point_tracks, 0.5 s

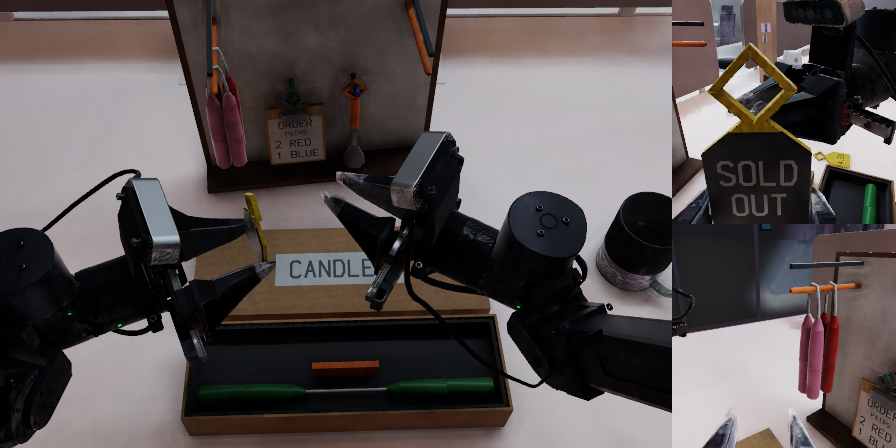R 8 -27 643, -87 -43 25, 49 -71 50, 27. L -74 21 613, 91 -34 24, 41 74 -54, 44. Camera 721, -1 -58 -82
0: (462.7, 251.3, 0.613)
1: (332.0, 213.2, 0.631)
2: (356.7, 177.8, 0.655)
10: (119.1, 297.2, 0.585)
11: (265.1, 276.0, 0.596)
12: (240.2, 221.9, 0.630)

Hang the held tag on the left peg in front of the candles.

0: (536.5, 238.0, 0.599)
1: (399.3, 258.6, 0.585)
2: (397.4, 212.0, 0.613)
10: (204.9, 244.2, 0.617)
11: (339.2, 252.8, 0.610)
12: (339.1, 234.1, 0.622)
